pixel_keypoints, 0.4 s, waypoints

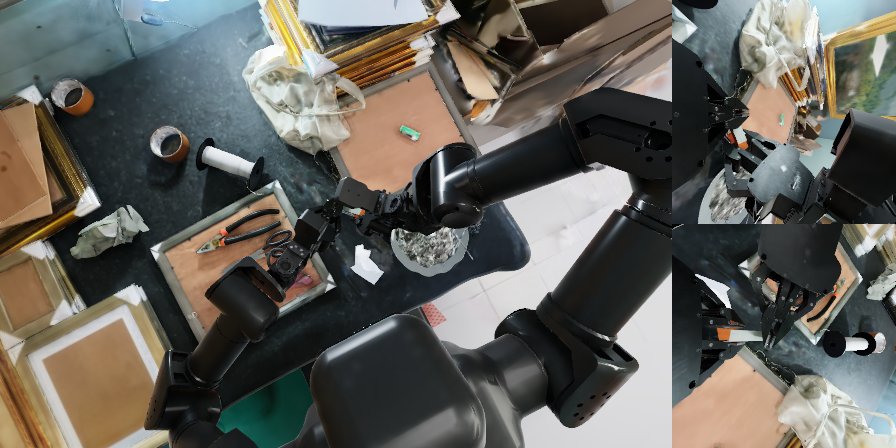R 54 -23 874, -41 -2 91, 33 -93 13, 21. L 5 -46 850, 51 -68 53, 83 56 -8, 0. Camera 967, 0 -14 -99

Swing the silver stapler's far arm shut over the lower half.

R568467509537476510540463506 L461544457504497458482473462
